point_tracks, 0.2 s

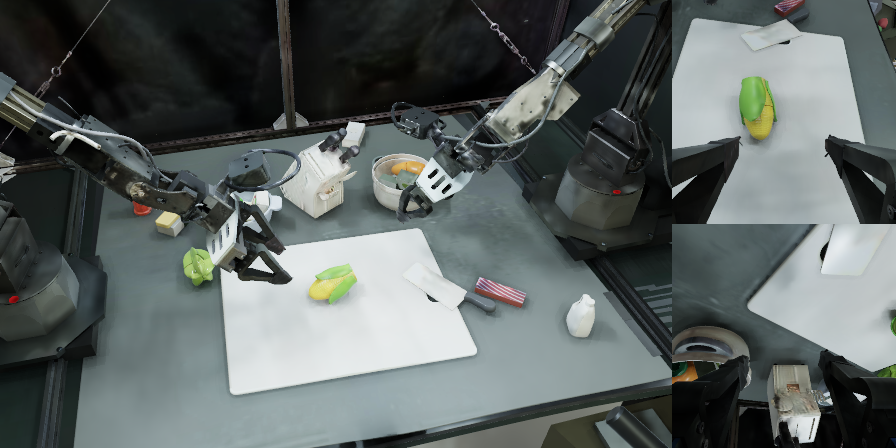R 128 -31 984, -49 45 75, -59 46 -66, 63. L -79 56 845, 75 46 46, 19 52 -83, 63. Camera 708, 0 -75 -66
0: (459.3, 168.1, 0.894)
1: (425.4, 194.8, 1.011)
2: (399.8, 216.8, 0.956)
10: (208.9, 223.8, 0.789)
11: (284.0, 280.2, 0.811)
12: (277.5, 246.8, 0.879)

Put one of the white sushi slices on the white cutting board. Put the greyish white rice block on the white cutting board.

0: (459.2, 163.5, 0.888)
1: (426.4, 191.0, 1.006)
2: (399.7, 212.3, 0.952)
10: (208.7, 217.2, 0.786)
11: (282.3, 271.6, 0.816)
12: (276.1, 244.9, 0.872)
